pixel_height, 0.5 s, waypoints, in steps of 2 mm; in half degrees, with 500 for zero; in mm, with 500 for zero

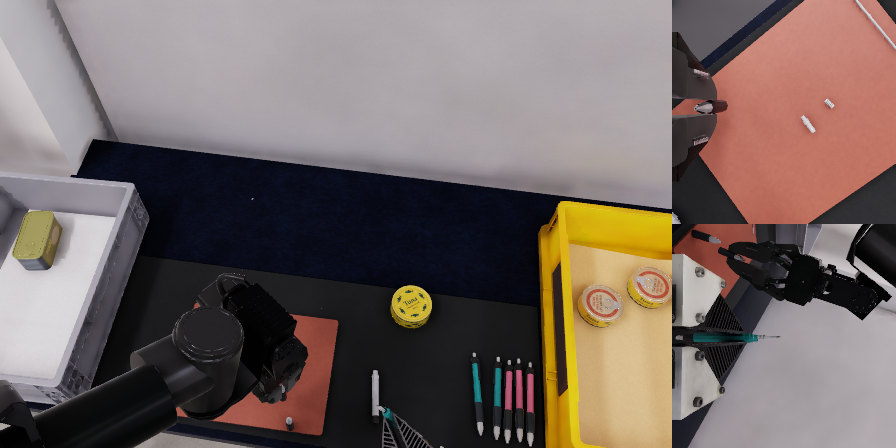R 80 833 221, -35 3 94, 88 -35 34, 10. L -85 933 301, 1 100 -2, 72 1 69, 13. Camera 1001, 0 83 55, 100 0 0

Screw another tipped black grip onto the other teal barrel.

R362417092500500500490 L280374107491462477487
